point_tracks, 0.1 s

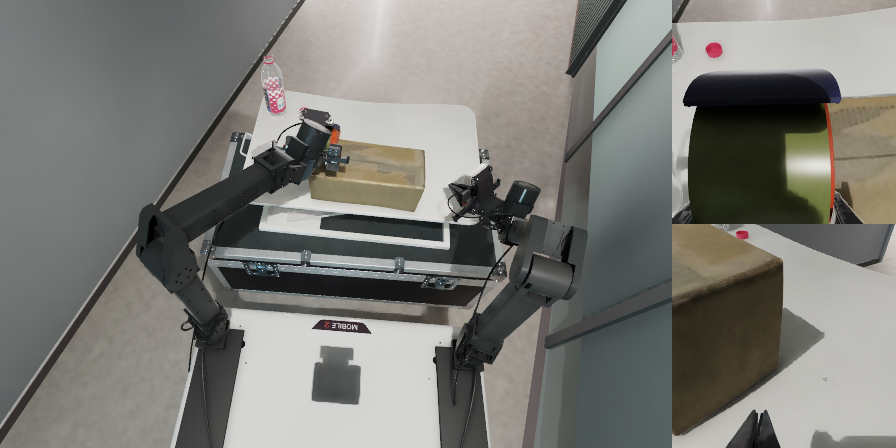R 313 -98 1015, -61 -49 62, 77 -55 32, 0. L -44 -184 925, 16 -39 91, 98 18 -10, 59. Camera 935, 1 -48 -88
0: (491.8, 208.2, 0.940)
1: (450.4, 189.3, 1.012)
2: (455.5, 185.4, 1.018)
10: (306.7, 160.2, 0.816)
11: (334.0, 151.2, 0.921)
12: (302.4, 146.0, 0.929)

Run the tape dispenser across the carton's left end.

0: (491.9, 208.5, 0.942)
1: (450.7, 189.5, 1.013)
2: (455.7, 185.6, 1.020)
10: (306.1, 158.7, 0.817)
11: (323.0, 146.4, 0.924)
12: (307.7, 144.4, 0.926)
